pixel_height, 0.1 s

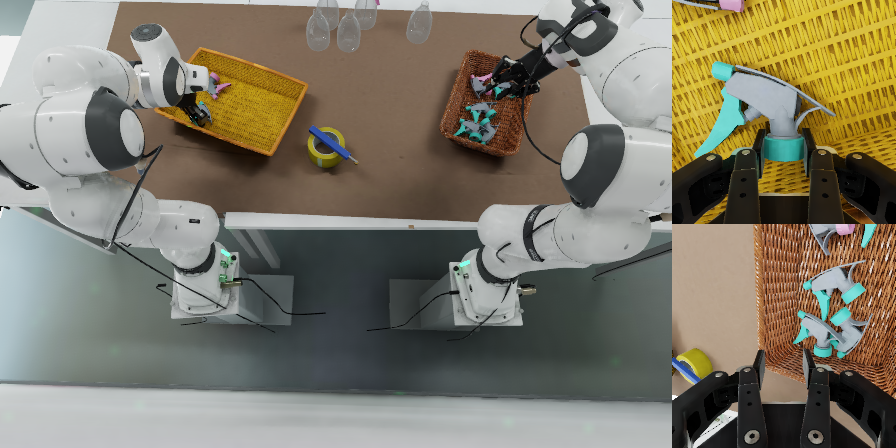R 440 887 701, -47 88 5, 84 47 -28, 41. L -424 1020 696, 0 100 0, 76 0 -65, 32. Camera 1054, 0 94 33, 100 0 0

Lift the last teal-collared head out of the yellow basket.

R493090172500500500499 L190105114501499499468
